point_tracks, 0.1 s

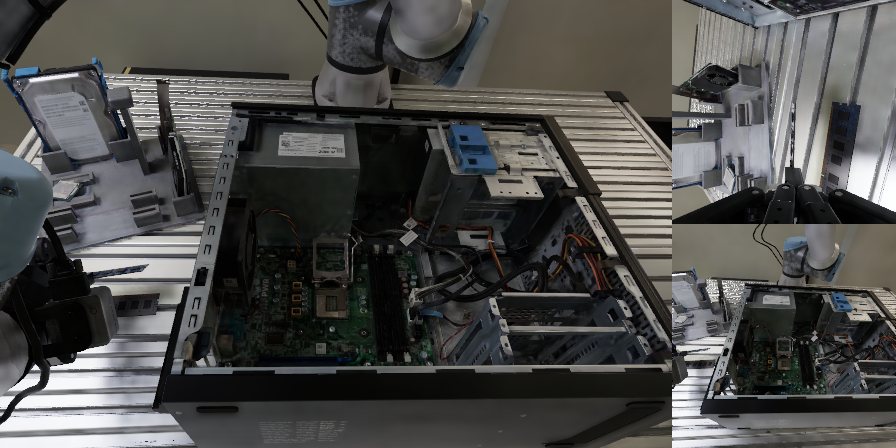R -288 65 458, -17 -14 98, 11 98 16, 1. Camera 469, 7 -65 -76
0: (15.4, 322.1, 0.340)
1: (77.6, 272.8, 0.456)
2: (81.6, 290.6, 0.459)

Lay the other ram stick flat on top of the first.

0: (22.6, 365.5, 0.350)
1: (84.2, 293.4, 0.461)
2: (87.5, 309.6, 0.467)
